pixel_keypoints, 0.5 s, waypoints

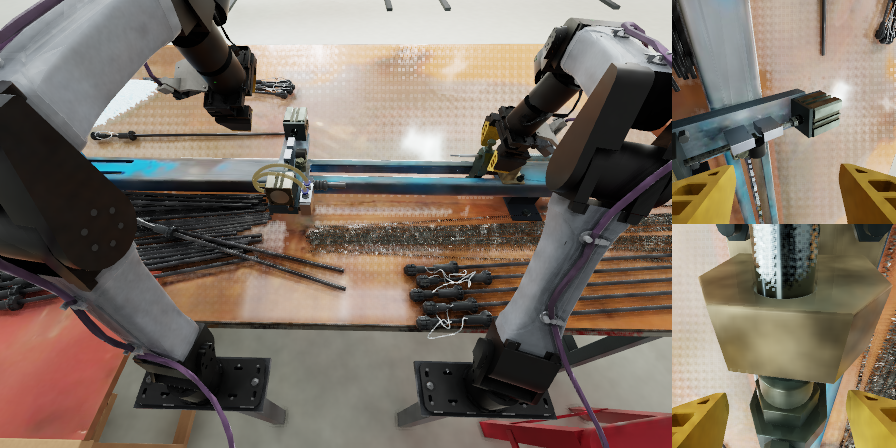R 335 -151 637, -19 45 87, -2 88 -47, 62. L -163 -217 536, 6 10 99, 6 -99 9, 57. Camera 551, -1 -61 -80

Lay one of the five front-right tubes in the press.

R711313434657355450668407452 L421233299444279351442353343
